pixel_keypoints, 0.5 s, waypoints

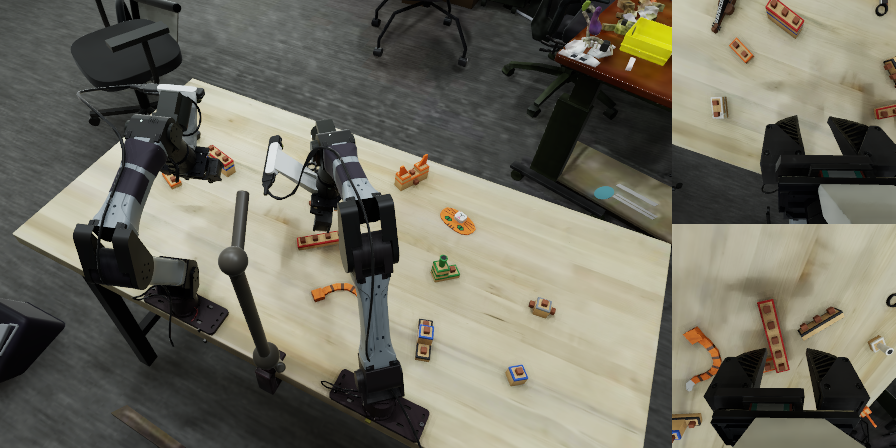R -35 -27 1259, -16 49 86, 6 -86 51, 63. L -317 -114 1196, 5 20 98, 99 13 -8, 51. Camera 1064, 0 -63 -78

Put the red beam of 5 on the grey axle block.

R486457525480528508478486519 L345399494376424495350420495
